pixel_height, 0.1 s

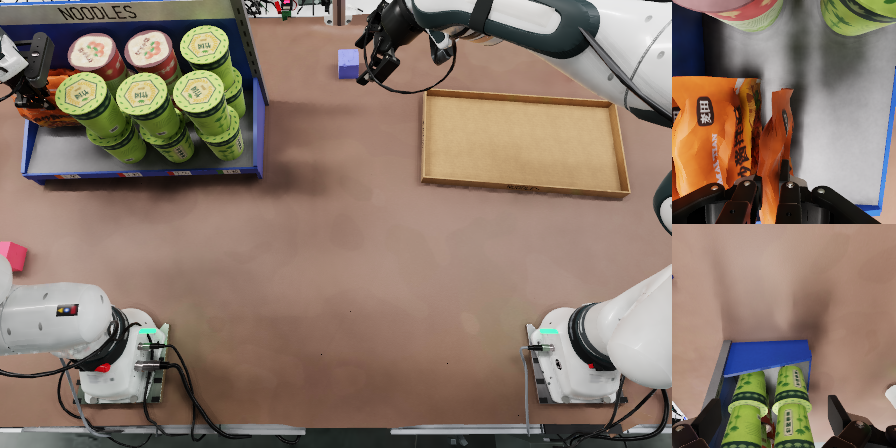R 37 690 602, -57 82 -1, 1 -1 -100, 90. L -723 862 642, -1 100 1, 3 1 -100, 15. Camera 1034, -1 94 35, 100 1 0

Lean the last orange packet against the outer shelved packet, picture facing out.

R358065344 L050103172500500500489
